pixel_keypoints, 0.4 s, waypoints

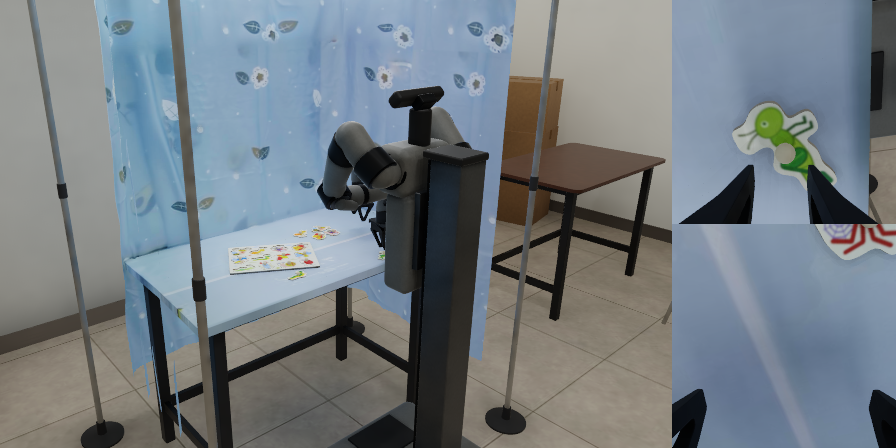R 87 -36 2257, 0 94 34, -36 -32 88, 88. L 167 75 2077, 0 94 34, 51 29 -81, 28. Camera 820, 0 -94 -34

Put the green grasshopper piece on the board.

R523441500529493498516479502 L549494502552546501543537505
